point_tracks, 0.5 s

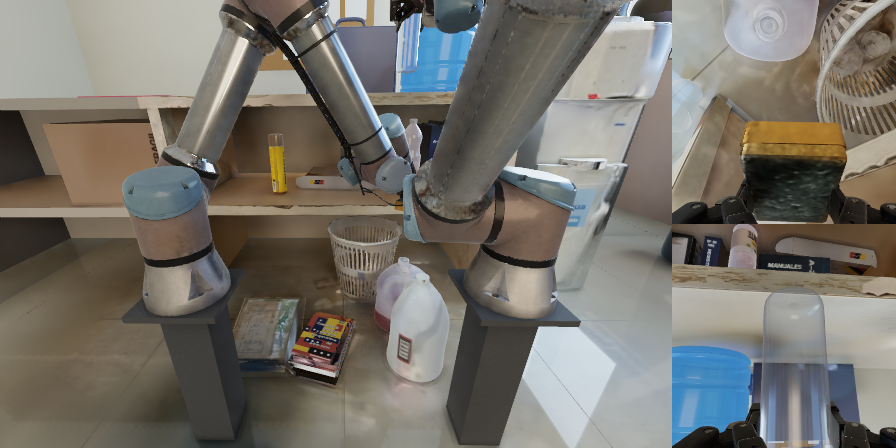R 185 -503 721, -6 -8 100, -100 3 -6, 53. L 250 -80 937, 41 53 74, -77 -24 60, 59. Camera 333, -1 -92 -38
0: (427.0, -9.8, 0.602)
1: (423.1, 25.5, 0.724)
2: (394.6, 25.2, 0.719)
10: (403.5, 175.7, 0.848)
11: (401.2, 197.6, 0.960)
12: (423.6, 202.0, 0.913)

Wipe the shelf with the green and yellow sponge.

0: (427.0, -9.8, 0.602)
1: (415.5, 25.4, 0.722)
2: (402.4, 25.3, 0.720)
10: (413.9, 172.4, 0.866)
11: (416.8, 195.4, 0.965)
12: (427.7, 197.5, 0.940)
